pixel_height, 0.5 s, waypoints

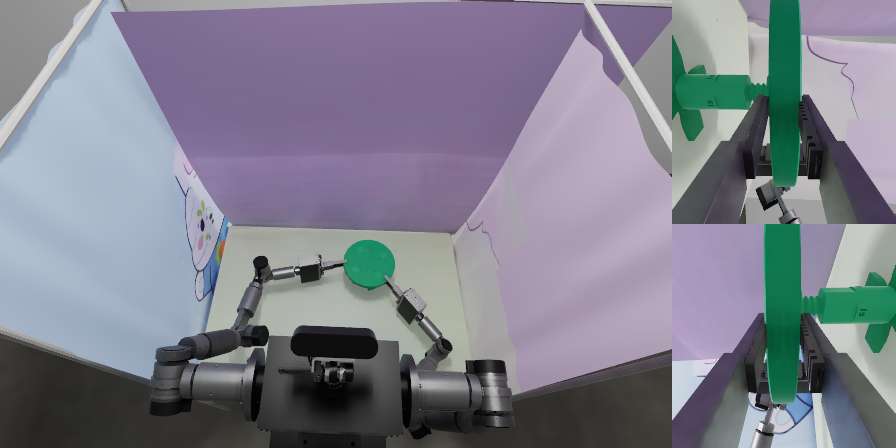R 219 1290 533, -60 1 80, 0 100 -1, 18. L 56 1289 601, 98 1 19, 1 -100 1, 18. Camera 1416, 2 86 52, 100 -2 0

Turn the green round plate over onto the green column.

R386280121500500499482 L343264121500500500482
